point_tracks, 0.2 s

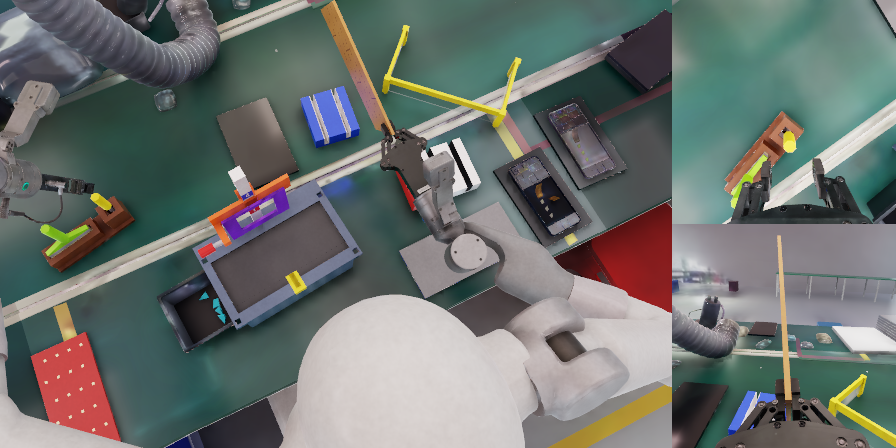R 93 -169 917, -48 -86 18, 88 -48 5, 5. L -455 -66 895, 4 0 100, 99 14 -4, 39. Camera 1037, 0 -29 -96
0: (422.7, 185.9, 0.895)
1: (382.3, 132.3, 0.916)
2: (394.5, 125.7, 0.917)
10: (30.8, 180.2, 0.775)
11: (91.0, 188.4, 0.894)
12: (57.9, 183.9, 0.896)

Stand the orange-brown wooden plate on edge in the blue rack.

0: (418.5, 176.7, 0.905)
1: (386.5, 122.7, 0.942)
2: (396.6, 118.8, 0.943)
10: (30.9, 180.1, 0.775)
11: (91.4, 188.5, 0.894)
12: (57.7, 183.9, 0.896)
